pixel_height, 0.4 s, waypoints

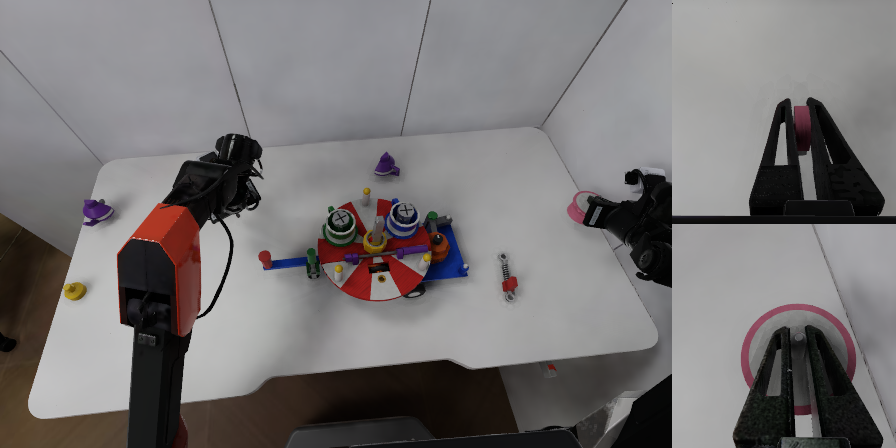R 536 587 404, 11 51 85, 99 1 -13, 7. L -225 630 415, -26 87 41, 83 0 55, 8. Camera 688, 0 86 51, 100 0 0

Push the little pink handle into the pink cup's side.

R578197133487512527493 L255199092507543497492
